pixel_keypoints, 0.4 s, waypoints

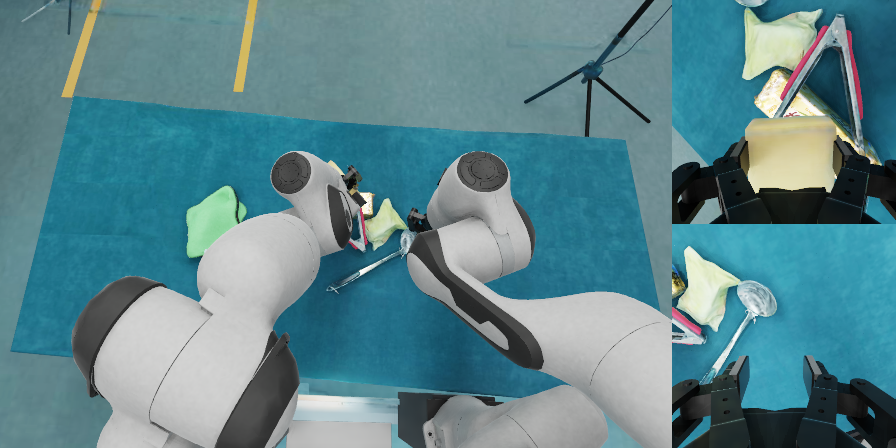R 198 35 948, -1 33 94, 89 44 -15, 44. L 13 -64 1054, 26 5 96, -73 66 16, 60. Camera 1109, 1 -33 -94

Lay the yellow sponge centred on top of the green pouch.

R582510543560523540584550536 L419453468429485465441464480
